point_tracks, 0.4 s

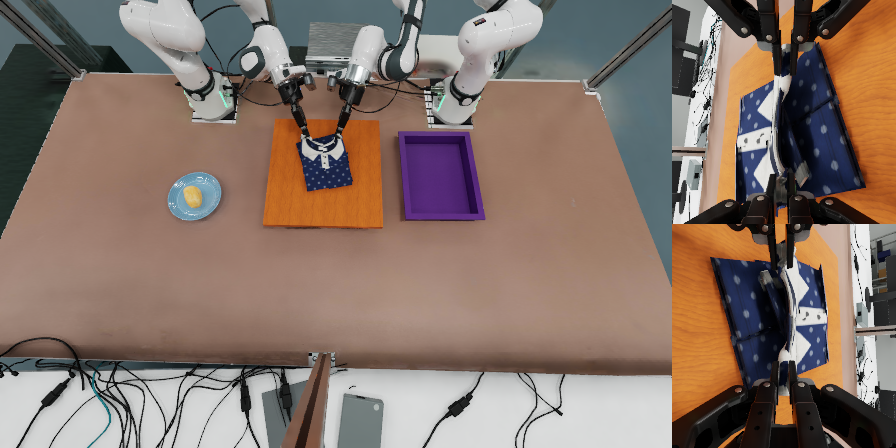R -111 -333 963, 34 89 29, -3 32 -95, 12. L 8 -331 963, -34 89 30, -3 -33 94, 12. Camera 932, 0 -32 -95
0: (293.4, 100.4, 0.928)
1: (306.7, 133.9, 0.978)
2: (305.5, 133.8, 0.948)
10: (349.7, 101.1, 0.927)
11: (337.9, 134.6, 0.978)
12: (338.3, 134.6, 0.948)

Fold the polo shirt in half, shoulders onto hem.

0: (293.7, 100.2, 0.928)
1: (306.8, 133.7, 0.974)
2: (306.0, 133.7, 0.955)
10: (349.6, 100.4, 0.927)
11: (337.7, 133.9, 0.972)
12: (338.0, 133.9, 0.953)
